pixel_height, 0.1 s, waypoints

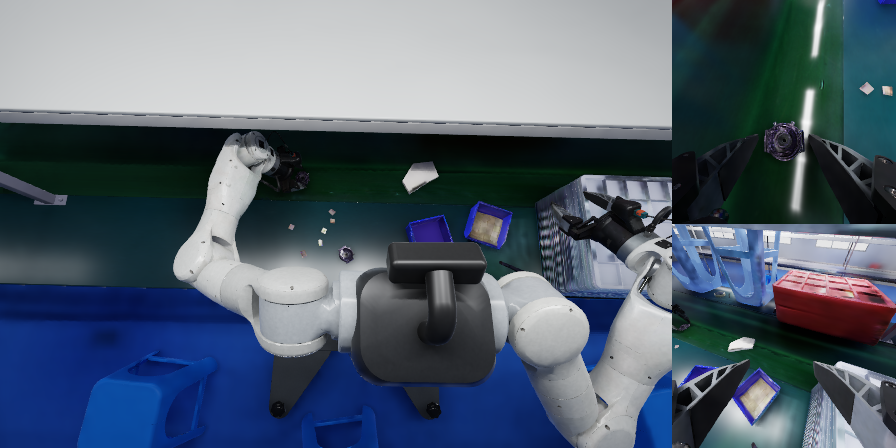R 556 737 253, -26 57 78, 94 -3 33, 80. L -105 1013 433, 49 87 8, 15 0 -99, 64. Camera 1030, 1 96 26, 100 -1 0

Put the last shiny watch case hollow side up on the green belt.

L300175034500500500501
